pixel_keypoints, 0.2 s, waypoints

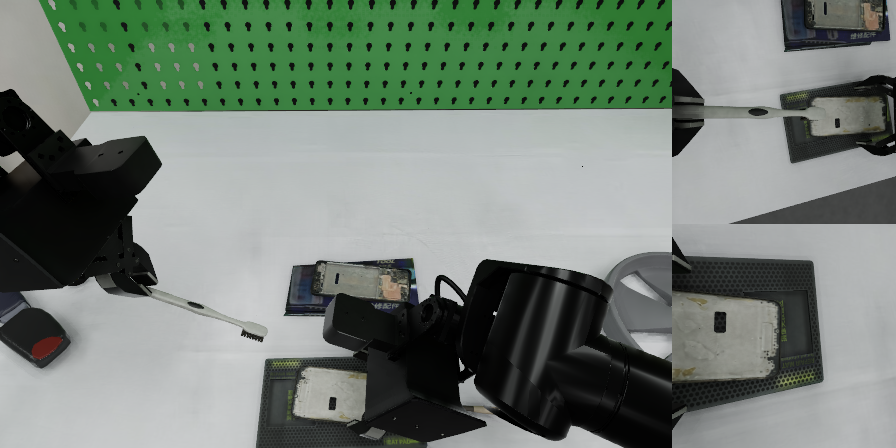R 28 227 558, -49 58 65, 10 -70 70, 90. L -220 65 459, 32 71 63, -16 70 -70, 10. Camera 580, 1 -71 -71

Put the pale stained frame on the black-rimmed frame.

R569706508514814510520700503 L225469500300599505310575495
